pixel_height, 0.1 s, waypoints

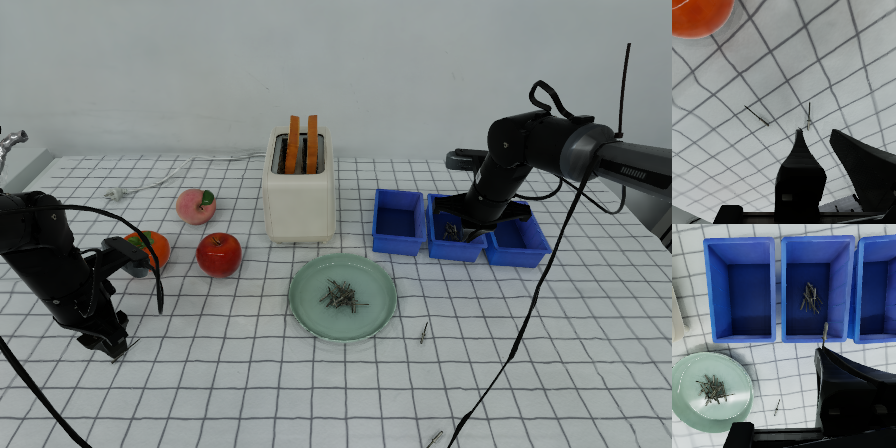R 233 421 447, 2 97 25, 99 1 -10, 1. L -313 466 265, 1 100 -3, 84 -3 -54, 38. Camera 513, 1 67 74, 100 -2 0

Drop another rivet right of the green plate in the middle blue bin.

R466216076510482497499 L108339048501499500500
